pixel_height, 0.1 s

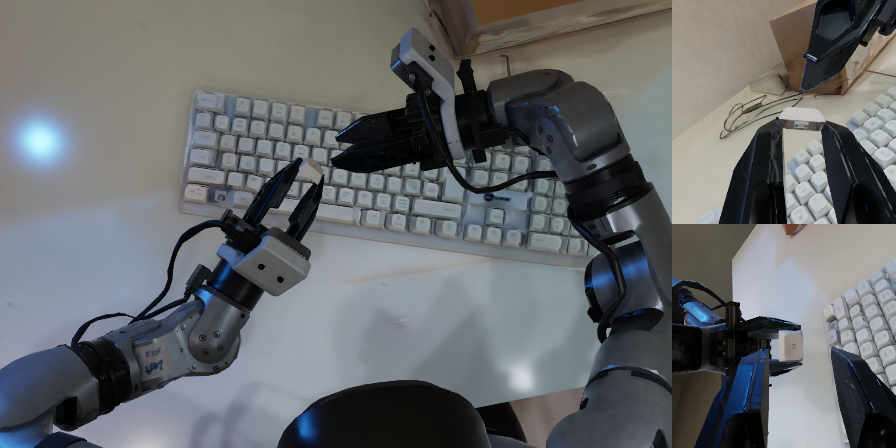R 9 823 205, -95 27 -15, 9 71 70, 34. L -28 843 183, 52 1 85, 78 40 -49, 21. Camera 953, 0 99 16, 100 0 0

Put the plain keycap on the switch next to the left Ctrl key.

R346148131500500500501 L307179110500501500489
